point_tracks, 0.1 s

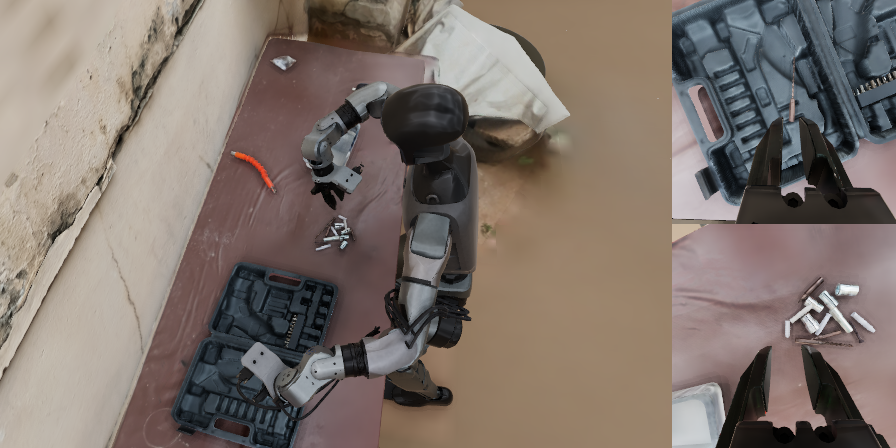R 2 -55 1324, 29 68 67, -55 69 -46, 27. L -131 314 1056, -39 21 89, 63 -65 43, 14. Camera 1119, 1 -56 -83
0: (322.0, 165.4, 1.243)
1: (341.9, 195.6, 1.335)
2: (331.5, 208.3, 1.313)
10: (288.9, 386.1, 0.948)
11: (275.7, 376.0, 1.063)
12: (264.0, 389.3, 1.048)

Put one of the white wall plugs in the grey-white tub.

0: (323.1, 167.5, 1.246)
1: (341.7, 199.0, 1.335)
2: (333.8, 208.7, 1.318)
10: (289.0, 386.3, 0.948)
11: (275.6, 376.3, 1.063)
12: (264.2, 389.3, 1.049)
